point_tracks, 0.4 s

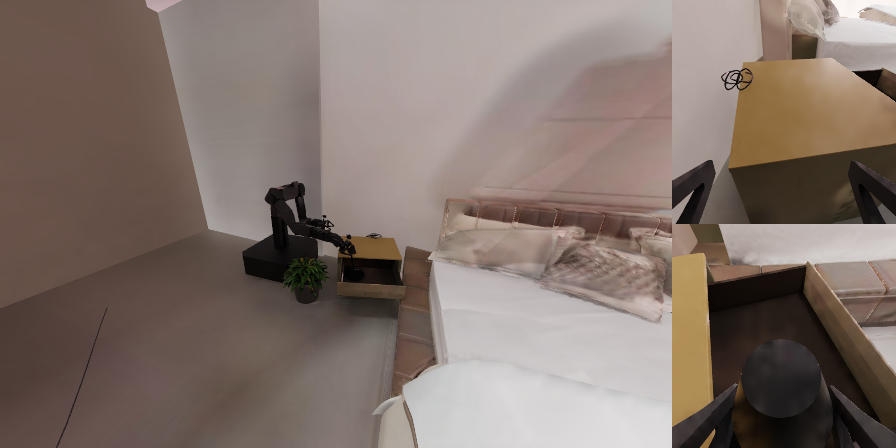R 121 213 1489, 78 61 -16, -42 30 -85, 64. L -42 33 1880, 94 29 -18, -28 33 -90, 98. Camera 1139, 0 -94 -34
0: (339.7, 242.6, 1.509)
1: (354.2, 250.3, 1.525)
2: (350.2, 255.1, 1.453)
10: (319.7, 223.8, 1.902)
11: (329.6, 229.7, 1.827)
12: (333.3, 225.4, 1.933)

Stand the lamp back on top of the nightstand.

0: (341.4, 236.6, 1.450)
1: (356.0, 245.1, 1.444)
2: (354.0, 247.4, 1.409)
10: (319.7, 223.8, 1.902)
11: (329.5, 229.7, 1.826)
12: (333.3, 225.3, 1.934)
